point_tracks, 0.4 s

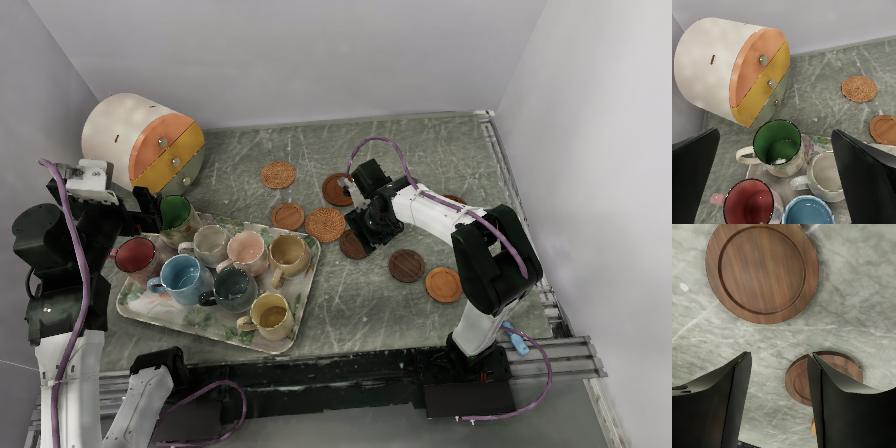R 94 48 954, -17 29 94, 82 -49 30, 45. L -370 -56 697, 2 -79 61, 99 9 9, 92. Camera 909, -2 -50 -87
0: (389.1, 229.7, 0.842)
1: (363.8, 250.2, 0.945)
2: (384.7, 236.8, 0.964)
10: (103.2, 248.1, 0.623)
11: (161.3, 195.9, 0.701)
12: (96.5, 189.6, 0.692)

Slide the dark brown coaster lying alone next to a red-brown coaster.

0: (373.2, 221.6, 0.856)
1: (348.8, 238.4, 0.963)
2: (369.8, 225.3, 0.980)
10: (103.1, 248.1, 0.623)
11: (161.3, 195.8, 0.701)
12: (96.5, 189.5, 0.691)
